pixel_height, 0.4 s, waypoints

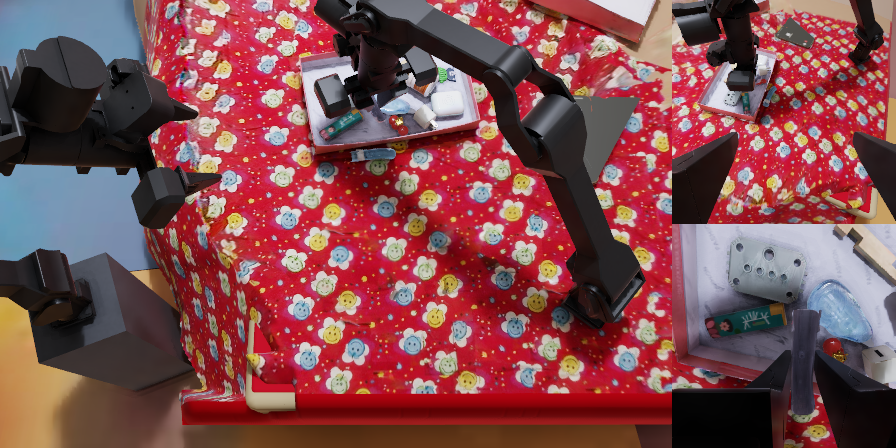R 46 853 532, -3 100 3, 93 2 38, 13. L -169 607 327, 70 65 28, 38 -1 -92, 86. Camera 934, -2 94 35, 100 2 0

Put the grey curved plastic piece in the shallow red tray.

R373110066500501500487 L199146327500500500500
